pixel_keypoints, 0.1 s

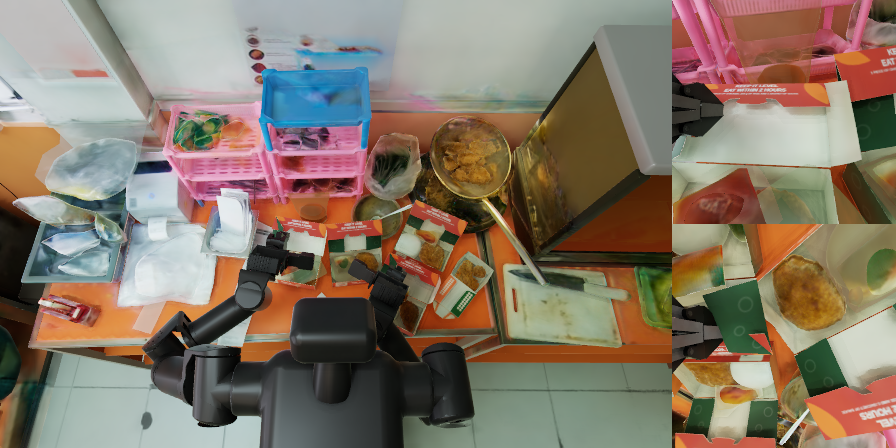R 195 156 1264, 29 -13 95, 39 -89 -24, 0. L -168 39 1300, 14 -36 92, -13 92 38, 0. Camera 1300, 0 -42 -91

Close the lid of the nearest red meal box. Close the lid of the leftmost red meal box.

R552585497558574497560566497 L435540496445522496445513496
